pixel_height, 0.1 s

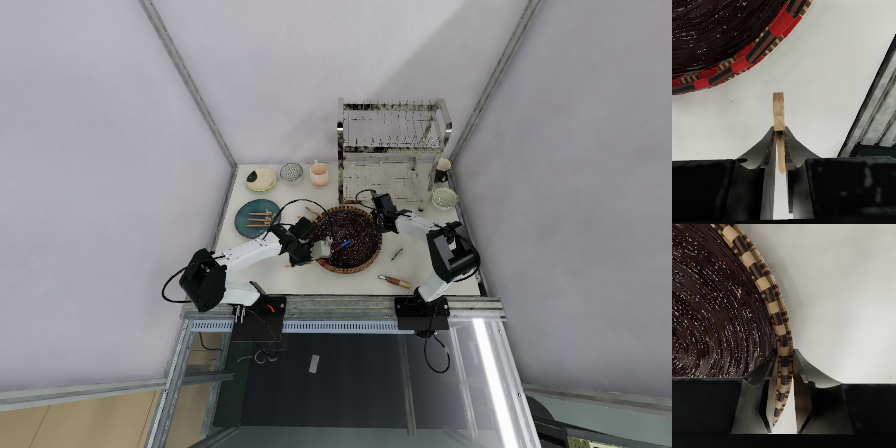R 171 933 516, -10 85 52, 98 -1 21, 14. L -151 909 349, 28 96 4, 14 0 -99, 7. Camera 979, -2 87 50, 100 2 0

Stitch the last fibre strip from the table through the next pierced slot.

R380230043498501497486 L306254116498497501493
